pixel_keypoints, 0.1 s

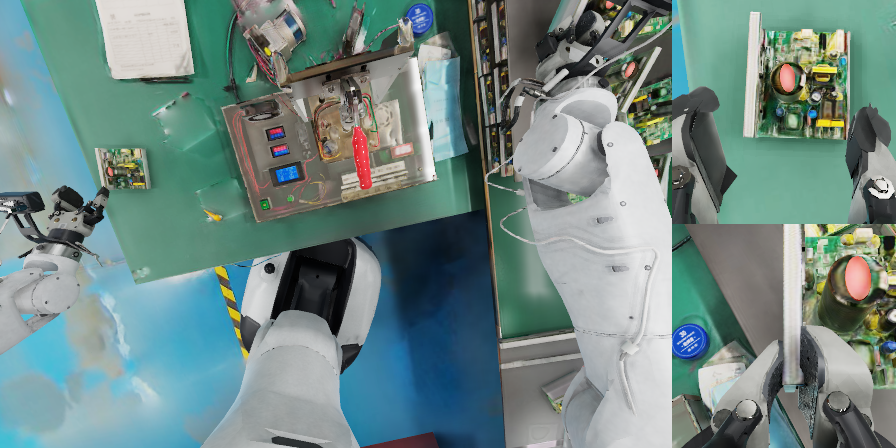R 353 -301 403, 27 -91 31, 95 30 6, 8. L -597 -77 645, -3 -88 47, 100 -4 -1, 64. Camera 777, -1 21 -98

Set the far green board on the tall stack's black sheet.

R727296524720206523733213522 L234518513271451510241453510
